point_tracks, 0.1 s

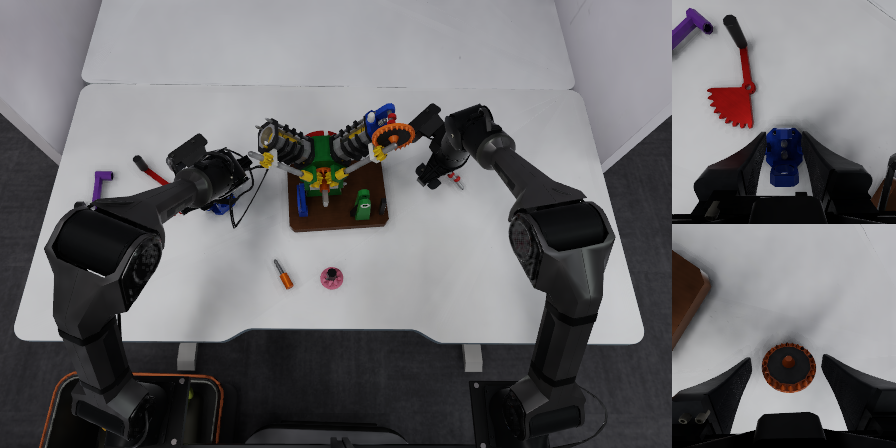R 227 -126 928, 6 14 99, 74 -67 5, 93. L -254 -73 905, -34 4 94, 72 -63 29, 45. Camera 849, 2 -39 -92
0: (455.8, 146.0, 0.809)
1: (424.5, 182.0, 0.925)
2: (463.3, 146.4, 0.931)
10: (217.7, 180.8, 0.792)
11: (225.0, 179.2, 0.914)
12: (199.5, 198.3, 0.895)

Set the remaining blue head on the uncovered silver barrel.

0: (456.4, 147.9, 0.818)
1: (424.8, 183.0, 0.934)
2: (464.0, 147.8, 0.939)
10: (215.9, 180.1, 0.798)
11: (223.7, 177.8, 0.920)
12: (198.7, 196.7, 0.903)
